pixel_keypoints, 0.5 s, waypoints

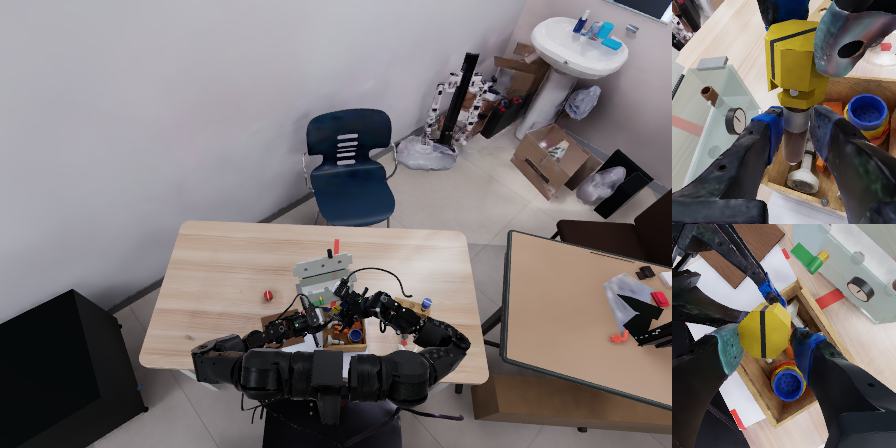R 6 273 1155, -58 27 77, 50 -64 59, 30. L -12 290 1193, 84 -16 52, 35 89 -29, 16. Camera 1321, 1 -54 -84

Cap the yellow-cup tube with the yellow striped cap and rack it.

R524631494499633507504628491 L467660495498638502495629496
